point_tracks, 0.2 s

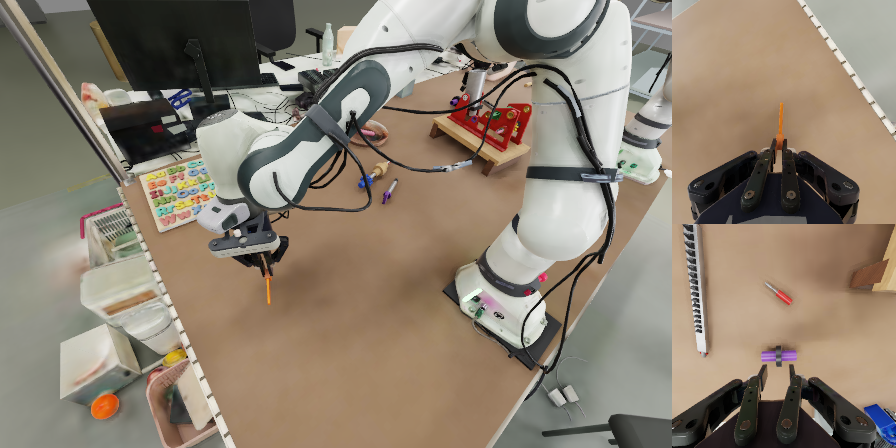R 647 -681 1387, -21 48 85, -80 41 -44, 38. L -162 109 654, 7 80 59, -98 15 -9, 12. Camera 669, 7 -65 -76
0: (481.0, 64.6, 1.285)
1: (468.7, 86.8, 1.400)
2: (461.7, 89.1, 1.374)
10: (254.6, 230.3, 0.582)
11: (260.3, 271.6, 0.652)
12: (274.0, 269.3, 0.655)

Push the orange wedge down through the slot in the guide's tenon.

0: (481.0, 64.6, 1.285)
1: (468.6, 86.8, 1.400)
2: (461.8, 89.1, 1.375)
10: (275.3, 215.5, 0.583)
11: (281.3, 254.3, 0.663)
12: (289.7, 253.5, 0.663)
